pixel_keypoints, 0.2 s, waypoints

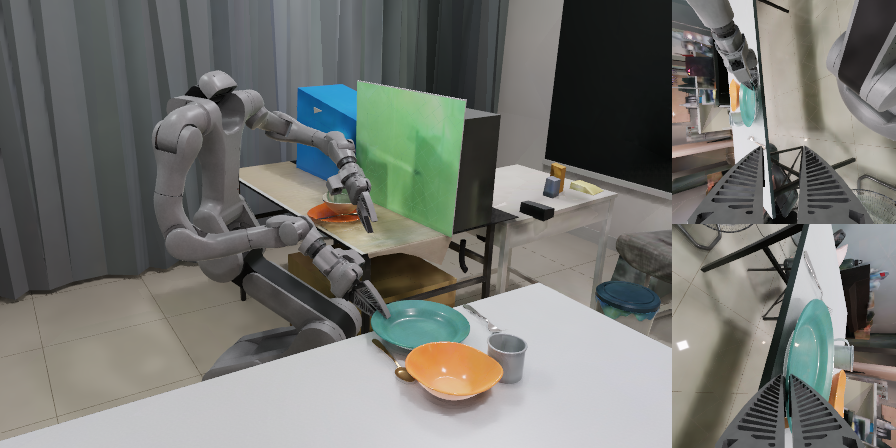R 126 240 1585, 69 67 -27, 44 -69 -58, 6. L 113 -1 1939, 29 78 -56, -18 61 77, 49. Camera 801, 0 -94 -34

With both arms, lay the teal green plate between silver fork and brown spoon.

R516592502545642501549637503 L523458500533510502537488498
